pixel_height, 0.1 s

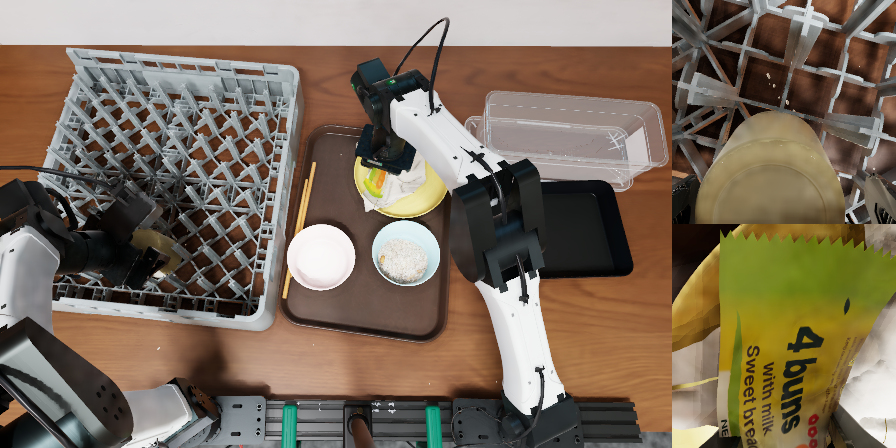R 88 770 392, 0 100 3, 95 1 -32, 29. L -318 698 208, 27 91 31, 81 -4 -59, 77. Camera 792, 0 94 34, 100 0 0

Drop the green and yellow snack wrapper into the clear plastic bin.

R382171019498501501492 L131235154502500502501
